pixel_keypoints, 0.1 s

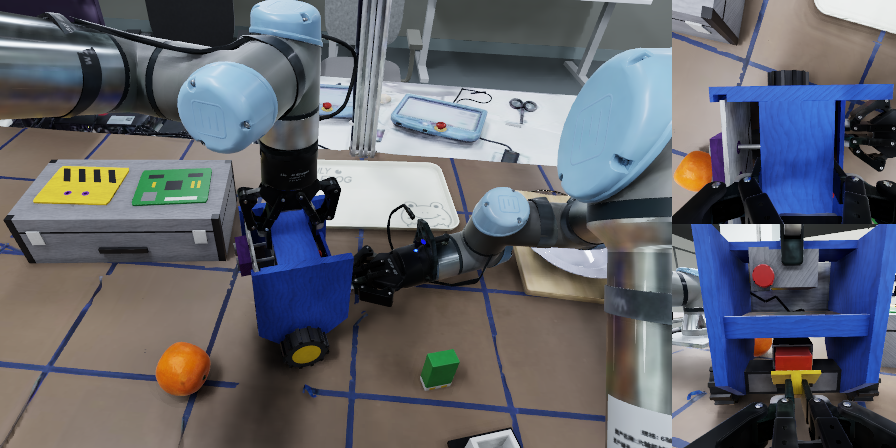R 1 108 766, -96 23 -16, -28 -63 72, 11. L -69 22 664, -5 76 65, 96 -13 23, 61. Camera 642, 4 -76 -65

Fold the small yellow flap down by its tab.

R563572509504608495497579509 L454423500468519493441525507
